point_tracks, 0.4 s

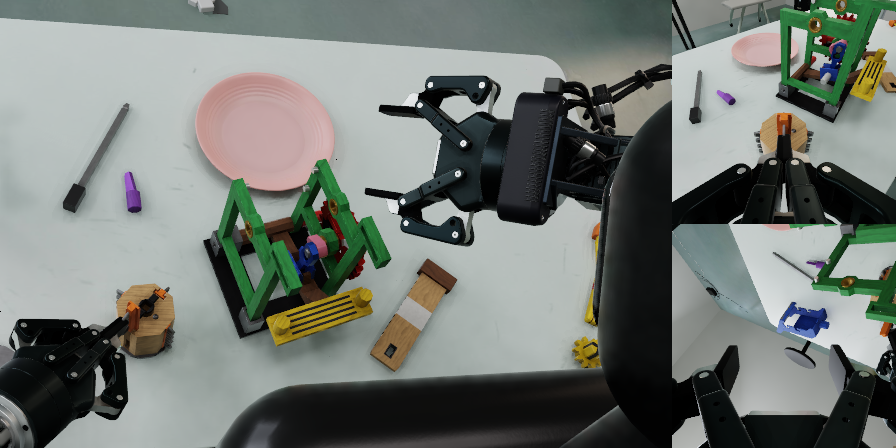R 41 -66 670, -81 -16 57, -18 98 2, 72. L -221 107 740, 32 -36 88, 81 59 -6, 1. Camera 857, 27 -45 -85
0: (504.2, 166.0, 0.602)
1: (389.5, 101.5, 0.669)
2: (371.7, 201.4, 0.671)
10: (33.4, 397.8, 0.634)
11: (123.7, 336.7, 0.739)
12: (106.8, 323.9, 0.740)

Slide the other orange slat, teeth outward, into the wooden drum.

0: (503.9, 166.1, 0.602)
1: (389.3, 101.3, 0.669)
2: (371.4, 201.5, 0.671)
10: (32.4, 400.5, 0.637)
11: (121.7, 338.6, 0.742)
12: (106.0, 326.8, 0.743)
